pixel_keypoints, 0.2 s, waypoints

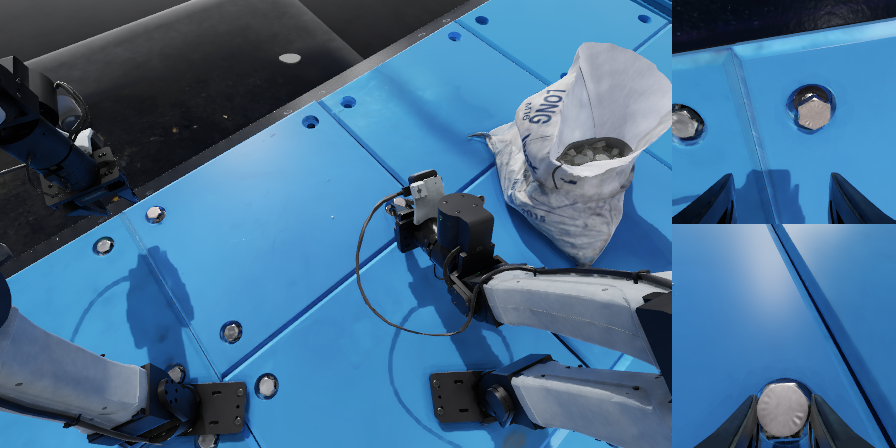R 127 -34 594, -32 -51 80, 93 -33 16, 27. L -382 -37 531, -1 41 91, 86 -46 22, 47. Camera 566, 2 -40 -92

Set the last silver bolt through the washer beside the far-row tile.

R600527522557487527572478524 L228407500303455501261482499
